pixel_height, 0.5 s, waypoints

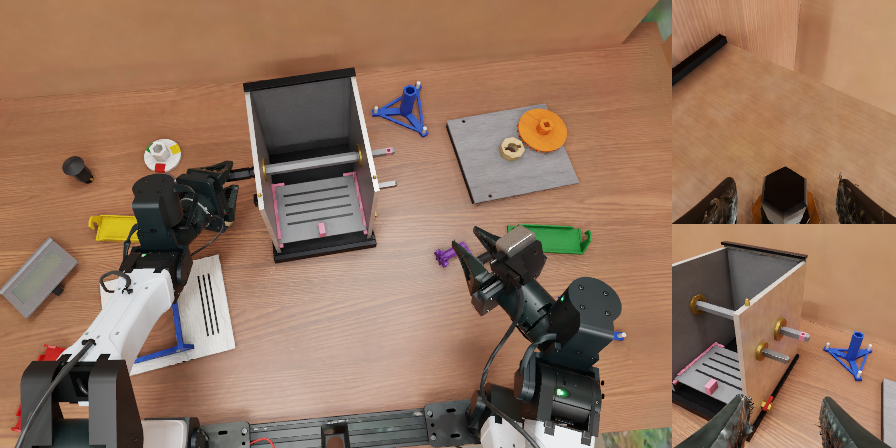R 182 665 211, -52 23 82, 84 -4 55, 30. L -194 783 367, 37 46 81, -9 -85 52, 48. Camera 947, -1 94 34, 100 1 0

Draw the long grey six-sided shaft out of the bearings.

R469241282500500500501 L231175160500500500499
